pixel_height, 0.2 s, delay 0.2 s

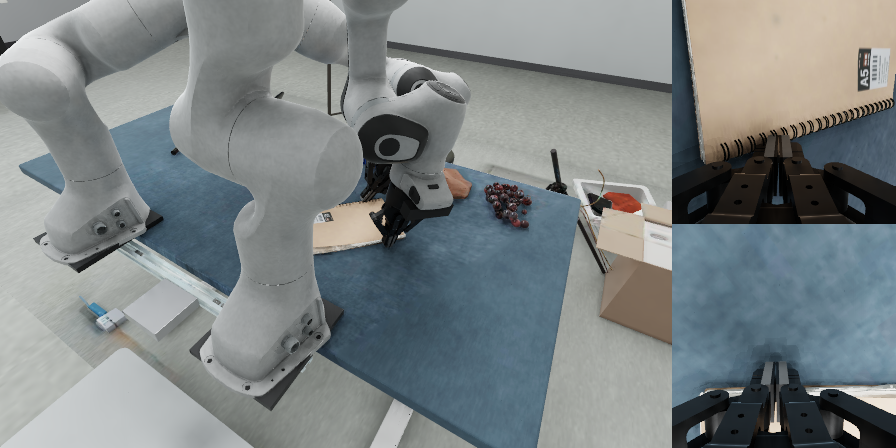R 118 521 580, -17 98 5, -93 -14 -34, 1. L 83 523 748, -61 75 -24, -75 -65 -12, 1. Camera 545, 0 64 77, 100 -1 0

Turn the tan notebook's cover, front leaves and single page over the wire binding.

R387234024499501500499 L368197016500499500499
